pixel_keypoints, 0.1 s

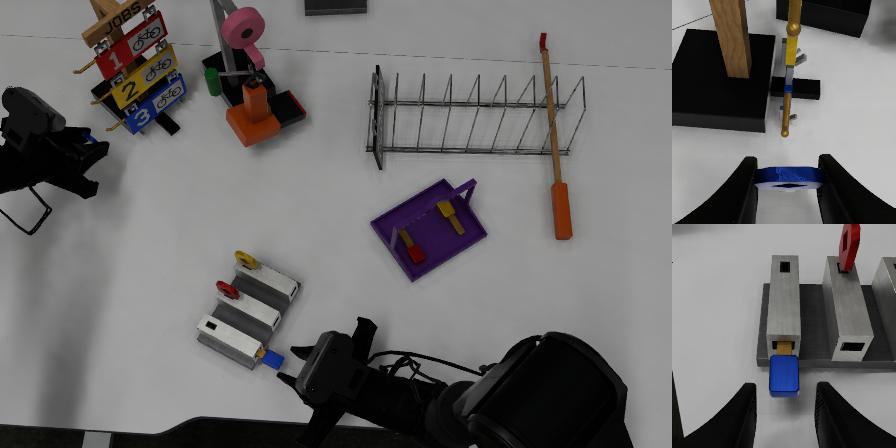R -51 176 903, -75 -13 65, 45 -82 36, 30. L -335 -111 1004, 52 -32 79, 77 57 -27, 30. Camera 954, 0 -40 -92

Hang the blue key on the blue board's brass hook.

R534752500448742499469684501 L186405502265379508255367499
